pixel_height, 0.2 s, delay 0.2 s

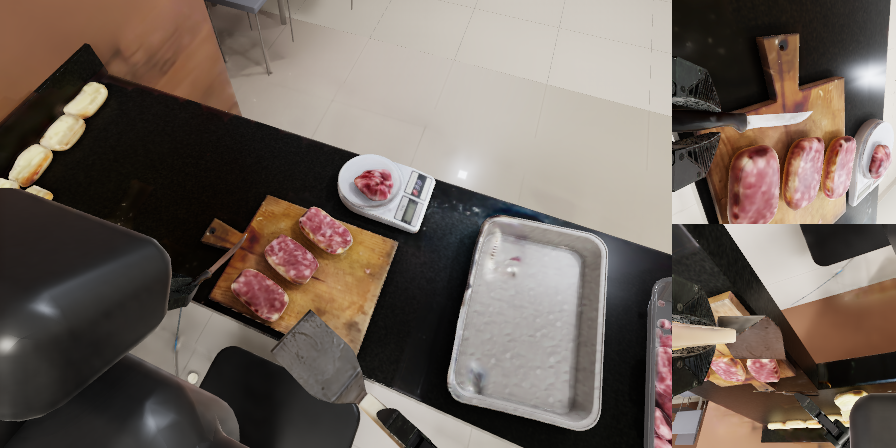R 68 611 -8, -60 58 55, -42 -82 39, 15. L -300 705 225, 62 66 43, 71 -24 -66, 20. Camera 775, -1 89 46, 100 1 0

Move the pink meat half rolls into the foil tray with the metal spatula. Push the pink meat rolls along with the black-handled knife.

R383414154500500500485 L195289064498501502480
